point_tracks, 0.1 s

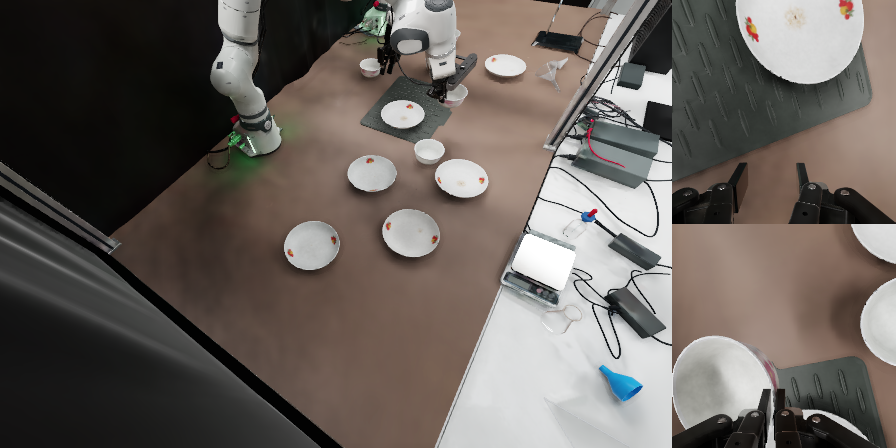R 383 -453 1088, 34 35 88, -68 73 -3, 7. L 214 -652 1291, -12 73 68, -76 38 -54, 44. Camera 860, -8 -55 -83
0: (441.6, 71.7, 0.983)
1: (445.1, 95.3, 1.088)
2: (440.1, 100.6, 1.088)
10: (393.2, 39.0, 1.209)
11: (381.1, 71.8, 1.273)
12: (391.1, 70.3, 1.308)

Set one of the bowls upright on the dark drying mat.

0: (454.7, 70.1, 1.010)
1: (456.2, 94.7, 1.114)
2: (452.3, 98.5, 1.114)
10: (385.1, 31.1, 1.219)
11: (376.7, 64.5, 1.299)
12: (387.5, 60.3, 1.324)
